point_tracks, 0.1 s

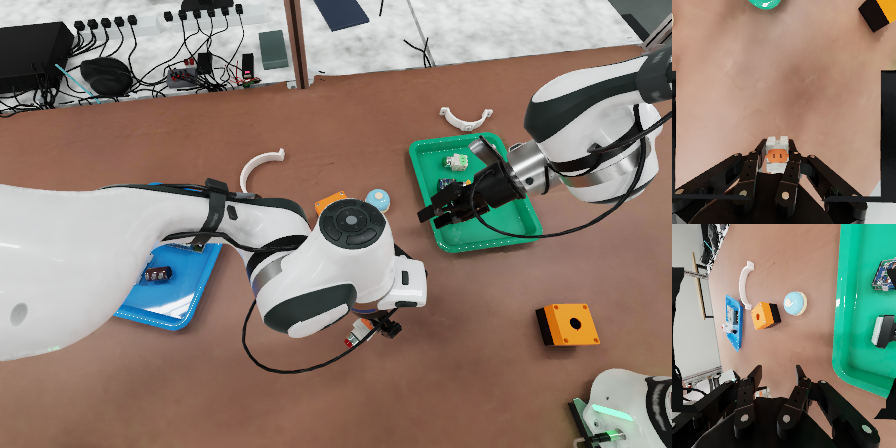R 195 -9 642, -67 44 60, 72 20 66, 58. L 72 186 613, 17 55 82, 62 59 -52, 38. Camera 723, -1 -42 -91
0: (486.7, 190.3, 0.570)
1: (420.5, 215.4, 0.616)
2: (440.3, 223.5, 0.667)
10: (367.6, 296.4, 0.515)
11: (382.9, 329.8, 0.598)
12: (362.8, 307.8, 0.629)

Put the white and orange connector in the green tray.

0: (486.8, 185.8, 0.567)
1: (419.4, 209.0, 0.614)
2: (438.8, 217.4, 0.667)
10: (368.2, 249.5, 0.562)
11: (390.7, 280.9, 0.642)
12: (382.1, 277.8, 0.654)
